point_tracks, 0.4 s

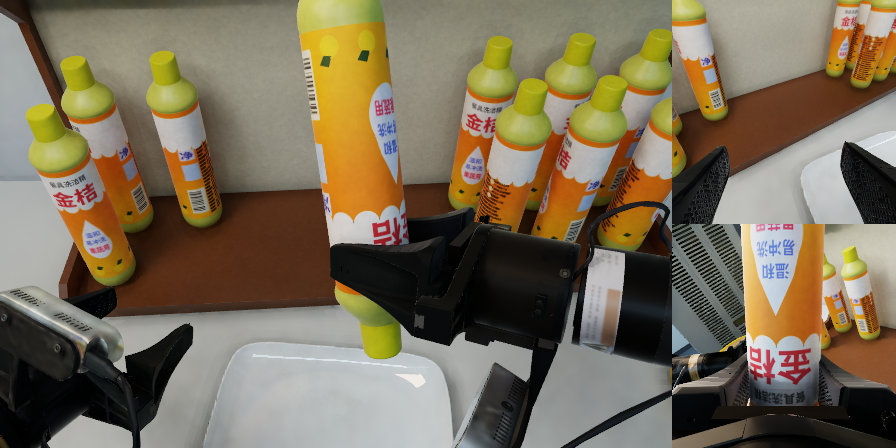R 21 18 369, -89 -17 43, 46 -28 84, 46. L -163 80 466, 45 -40 80, 88 33 -34, 76. Camera 550, -1 -69 -72
0: (560.5, 291.6, 0.318)
1: (344.9, 268.5, 0.341)
2: (386.4, 236.5, 0.397)
10: (6.4, 419.0, 0.370)
11: (185.8, 344.4, 0.449)
12: (96.8, 299.0, 0.482)

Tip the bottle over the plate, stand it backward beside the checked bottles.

0: (558.3, 294.1, 0.318)
1: (359.0, 259.2, 0.362)
2: (372.2, 248.7, 0.379)
10: (6.4, 419.1, 0.370)
11: (186.5, 344.9, 0.449)
12: (96.2, 298.9, 0.482)
